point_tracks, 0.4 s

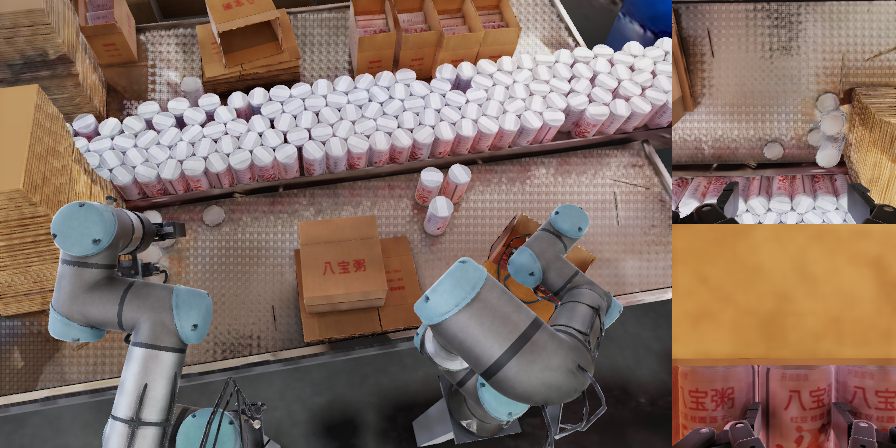R 502 150 1267, 3 51 86, -77 -53 35, 60. L -365 23 955, -7 6 100, -99 12 -7, 87. Camera 1254, 0 -48 -88
0: (540.8, 260.3, 1.164)
1: (539.5, 289.3, 1.253)
2: (512.0, 271.9, 1.281)
10: (132.0, 233.2, 0.836)
11: (125.9, 238.8, 0.951)
12: (180.7, 232.3, 0.959)

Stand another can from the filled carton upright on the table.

0: (539.7, 261.3, 1.167)
1: (538.6, 290.3, 1.256)
2: (510.9, 272.9, 1.284)
